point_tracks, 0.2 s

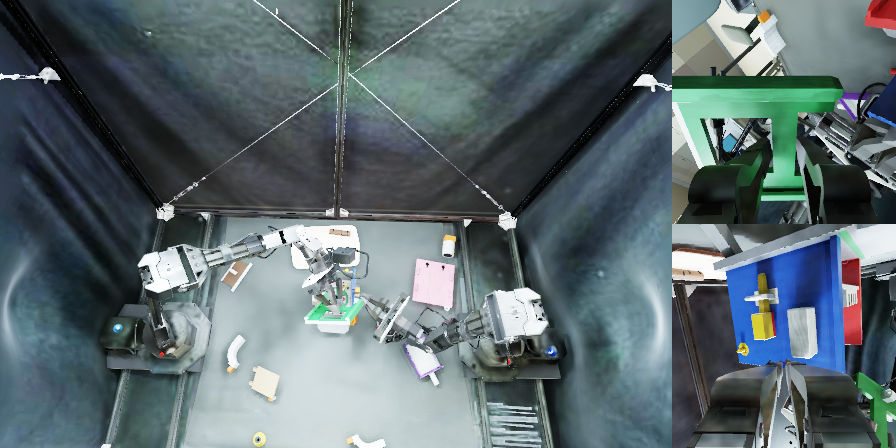R 78 211 1142, -81 -48 34, -58 66 -47, 2. L 5 217 1032, 49 87 7, 38 -28 88, 17. Camera 1254, 2 -44 -90
0: (399.6, 321.3, 1.101)
1: (365.3, 294.9, 1.147)
2: (361.1, 300.7, 1.137)
10: (315.1, 268.0, 1.024)
11: (340.8, 304.8, 1.049)
12: (335.3, 311.6, 1.016)

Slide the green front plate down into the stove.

0: (398.3, 320.0, 1.100)
1: (364.0, 293.6, 1.145)
2: (359.9, 299.2, 1.135)
10: (315.1, 268.0, 1.024)
11: (339.6, 306.3, 1.041)
12: (336.6, 309.9, 1.023)
